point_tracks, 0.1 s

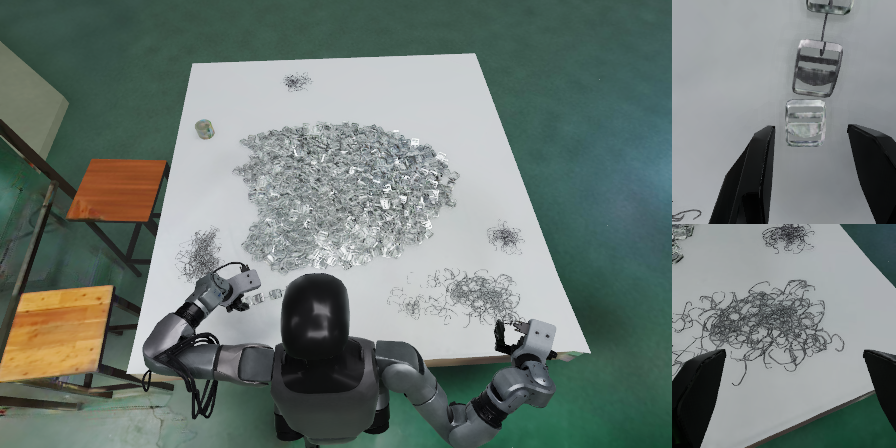R 421 243 861, 24 -40 89, 95 30 -12, 82. L -256 213 1036, 26 38 89, 43 77 -46, 42. Camera 1038, 0 -49 -87
0: (529.8, 368.0, 0.755)
1: (496.4, 322.2, 0.867)
2: (540.7, 337.0, 0.855)
10: (221.0, 290.9, 0.930)
11: (247.5, 310.5, 1.022)
12: (240.4, 291.1, 1.051)

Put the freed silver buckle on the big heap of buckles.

0: (529.7, 368.0, 0.755)
1: (496.3, 322.2, 0.868)
2: (540.7, 337.0, 0.855)
10: (220.5, 292.2, 0.939)
11: (246.6, 311.5, 1.031)
12: (239.5, 292.3, 1.060)
